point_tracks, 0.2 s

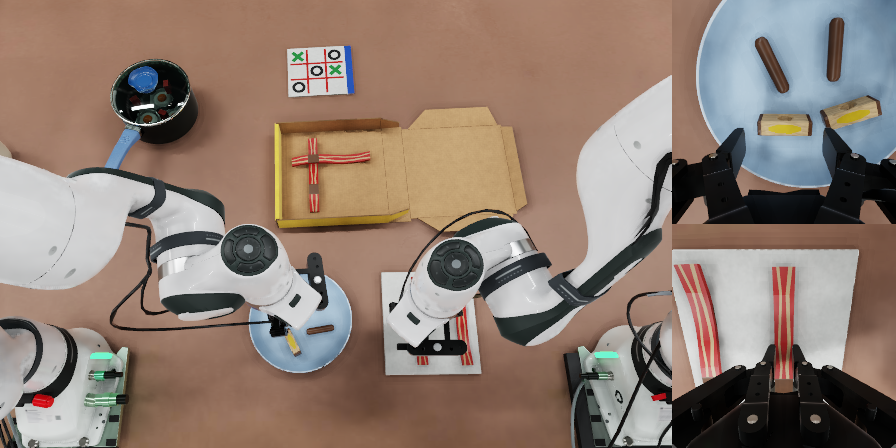R 162 181 1003, 2 37 93, -100 2 1, 19. L -106 156 987, 1 36 93, 15 92 -36, 65. Camera 1032, -1 -36 -93
0: (429.6, 304.2, 0.891)
1: (430.5, 318.0, 1.003)
2: (409.9, 318.3, 1.003)
10: (271.9, 291.6, 0.875)
11: (282.3, 329.2, 0.972)
12: (277.4, 284.9, 1.002)

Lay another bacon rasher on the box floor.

0: (429.6, 304.2, 0.891)
1: (425.6, 318.0, 1.003)
2: (414.9, 318.2, 1.003)
10: (271.9, 291.5, 0.875)
11: (282.3, 328.9, 0.972)
12: (277.3, 284.9, 1.002)
